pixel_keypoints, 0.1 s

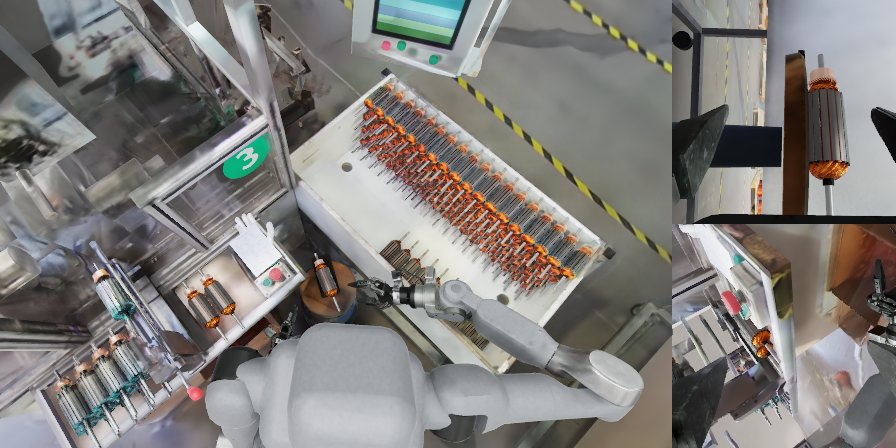R 53 207 1101, -91 3 40, 33 64 70, 88. L -155 319 1407, 33 -89 32, 1 -33 -94, 88. Camera 1475, 1 -33 -94

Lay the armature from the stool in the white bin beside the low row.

R540600539497593545512615541 L449669500459620500461625500
